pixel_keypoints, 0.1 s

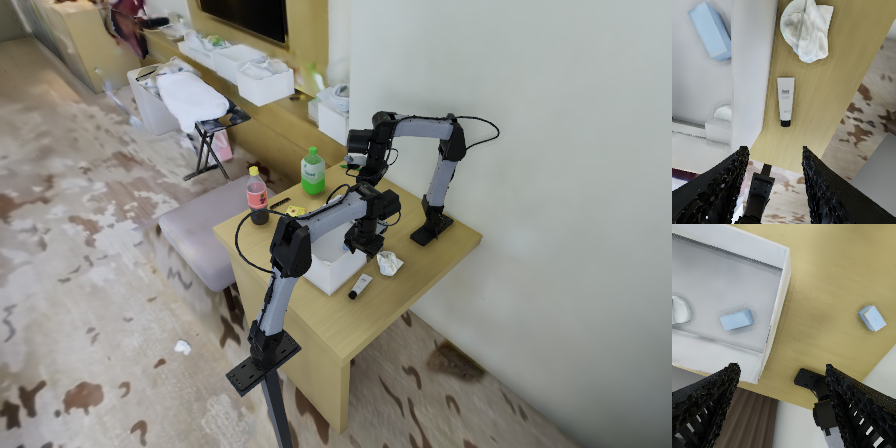R 118 -125 1354, -10 74 67, 46 -56 69, 86. L 78 93 1180, -5 64 77, 83 46 -33, 55. Camera 1040, 0 -74 -67

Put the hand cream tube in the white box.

R539404500 L535523534537565533519551528
